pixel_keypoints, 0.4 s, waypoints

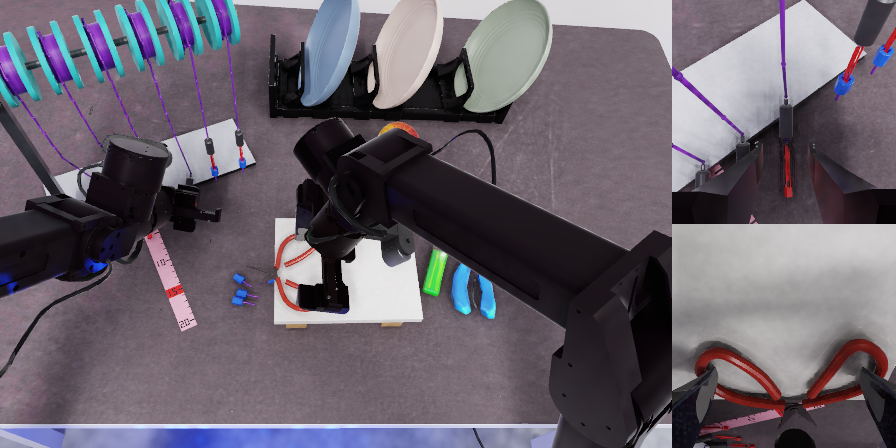R -44 55 691, -42 47 78, 5 87 -50, 91. L -229 -40 760, 6 -23 97, 98 19 -2, 31. Camera 712, 8 -50 -86

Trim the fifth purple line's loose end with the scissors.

R505498500465505501467626499 L307498453365449449326437450
